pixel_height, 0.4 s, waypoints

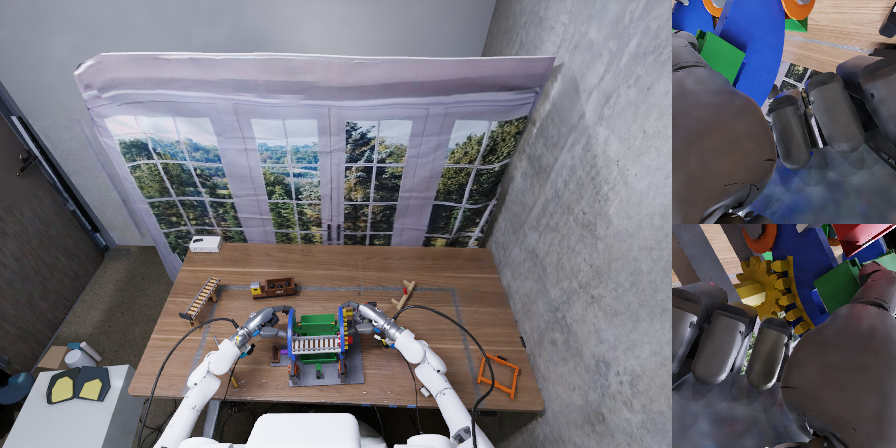R 12 1173 649, -80 59 -4, 4 -1 -100, 77, tips -83 -118 228, -84 -212 228, -35 -148 128, -15 -150 123, 1 -156 117. L -178 1174 641, 80 59 4, -4 0 100, 74, tips -67 129 221, -68 218 221, -27 155 120, -5 155 118, 13 161 109. Camera 1312, -1 71 70, 100 1 0

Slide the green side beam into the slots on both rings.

R343321139500500500481t502494500i503507501m500500500 L292324140500499501485t502505500i502496501m500500500l500500500
